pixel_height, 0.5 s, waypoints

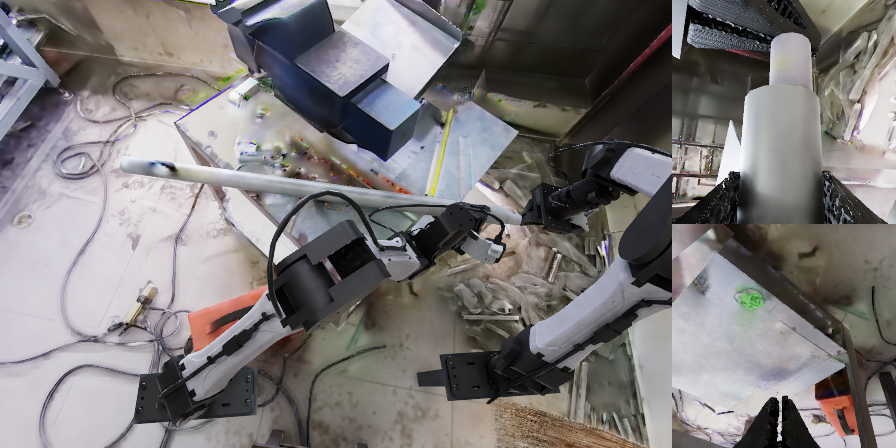R 447 694 339, -28 96 9, -9 7 -99, 5. L 345 675 341, 80 30 53, -6 91 -42, 39. Camera 699, 3 90 42, 100 -3 0

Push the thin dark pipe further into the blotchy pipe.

R509218016503503507501 L481216024500500500461
